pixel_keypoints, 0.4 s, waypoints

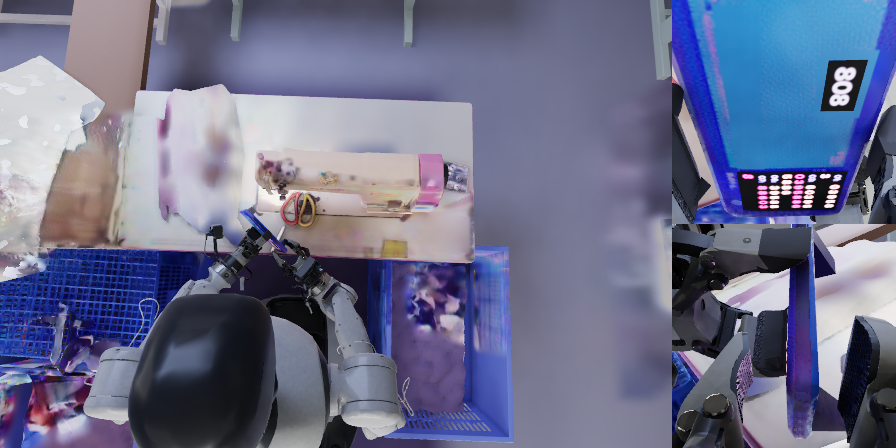R -164 68 1111, -72 -69 -11, 63 -71 31, 45. L -212 26 1119, 65 -70 30, 43 1 -90, 82. Camera 1245, 0 -14 -99

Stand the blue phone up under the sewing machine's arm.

R474575500442537506447530494 L400557500432514512426512490
